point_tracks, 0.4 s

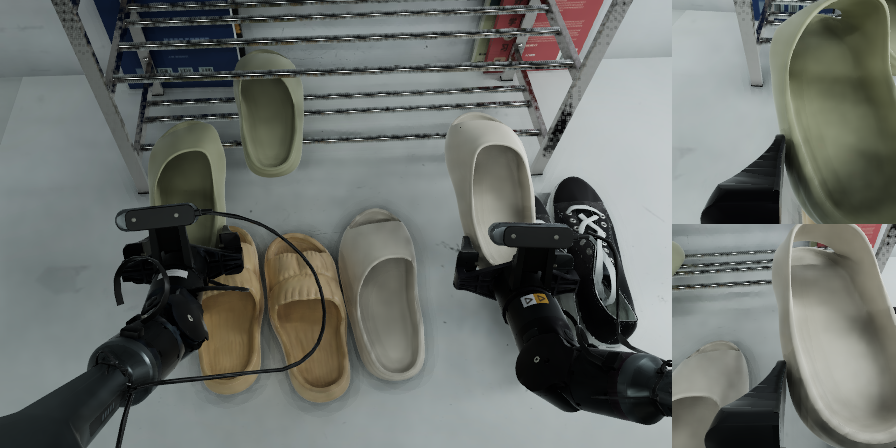R 214 29 752, 2 -51 86, 100 3 -1, 86. L -191 19 766, -11 -40 91, 99 -11 7, 88. Camera 777, 0 -53 -85
0: (527.1, 305.7, 0.649)
1: (461.1, 245.6, 0.752)
2: (544.2, 247.7, 0.751)
10: (177.7, 284.0, 0.657)
11: (231.3, 234.0, 0.770)
12: (148.1, 243.3, 0.762)

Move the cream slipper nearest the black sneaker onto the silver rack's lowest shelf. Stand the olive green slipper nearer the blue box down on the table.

0: (524.3, 242.3, 0.696)
1: (474.5, 195.0, 0.799)
2: (522.4, 194.1, 0.799)
10: (119.6, 352.7, 0.629)
11: (172.0, 289.9, 0.737)
12: (117.8, 293.7, 0.735)
